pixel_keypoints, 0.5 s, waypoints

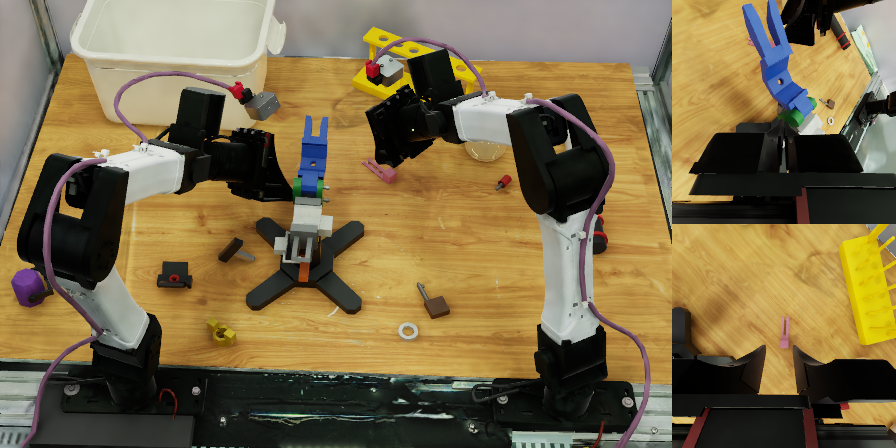R 89 -127 1559, -51 1 86, 72 -54 44, 39. L -76 -53 1439, 76 2 64, 63 19 -75, 0. Camera 1199, 0 -64 -77

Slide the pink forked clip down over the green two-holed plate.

R599391511545418512573390512 L387438497457444496449440496
